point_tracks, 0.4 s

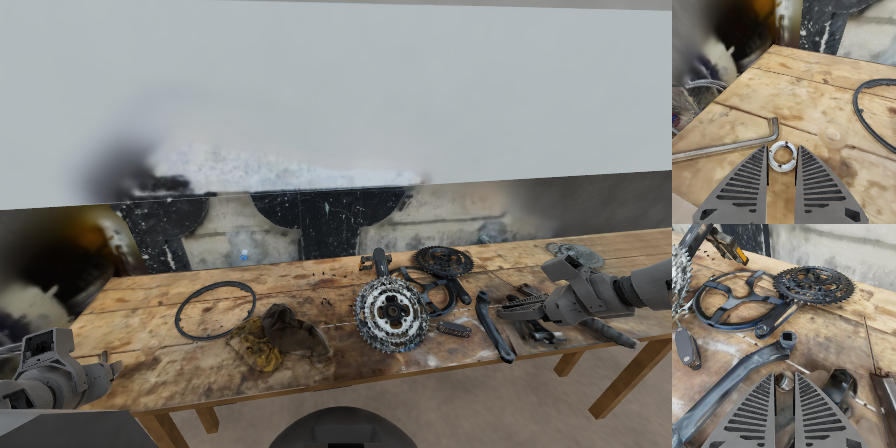R 442 226 703, -41 41 82, 78 -32 55, 24. L -484 308 567, -35 30 89, 87 -25 42, 38. Base. Camera 571, 0 -86 -50
0: (555.6, 303.3, 0.605)
1: (502.5, 315.5, 0.691)
2: (509.8, 307.2, 0.715)
10: (75.6, 384.2, 0.460)
11: (121.4, 364.7, 0.579)
12: (87.4, 378.0, 0.555)
base: (0.000, 0.000, 0.000)

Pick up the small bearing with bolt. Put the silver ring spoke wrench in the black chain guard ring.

0: (558.5, 297.3, 0.599)
1: (505.1, 309.4, 0.687)
2: (511.4, 302.3, 0.707)
10: (71.5, 381.0, 0.455)
11: (116.9, 362.8, 0.572)
12: (86.1, 374.9, 0.550)
